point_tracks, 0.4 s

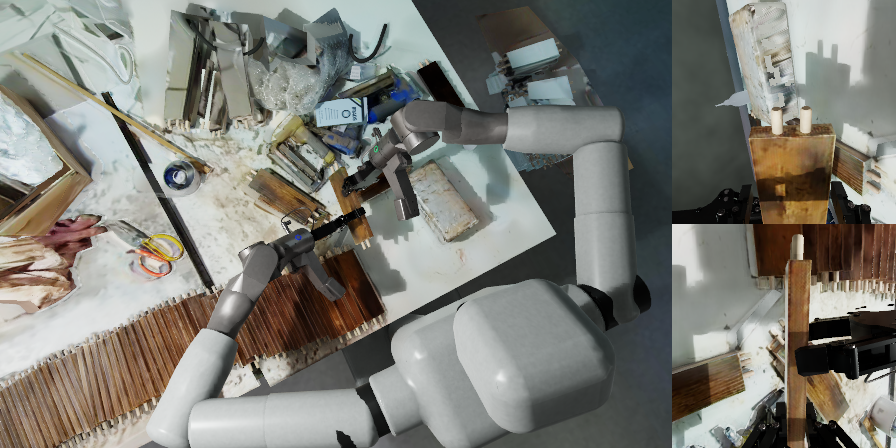R 32 -76 1094, -45 41 79, -79 22 -57, 14. L 37 -15 1092, 72 -36 59, -49 33 81, 68. Camera 1209, 0 -17 -99
0: (376.2, 165.8, 0.999)
1: (355.2, 190.4, 1.104)
2: (343.9, 193.0, 1.084)
10: (313.5, 236.8, 1.022)
11: (342.5, 223.7, 1.128)
12: (361.7, 211.0, 1.057)

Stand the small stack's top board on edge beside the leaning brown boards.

0: (376.7, 167.6, 0.998)
1: (354.0, 192.3, 1.100)
2: (347.3, 193.9, 1.089)
10: (310.4, 238.2, 1.017)
11: (339.3, 224.8, 1.124)
12: (359.1, 211.7, 1.052)
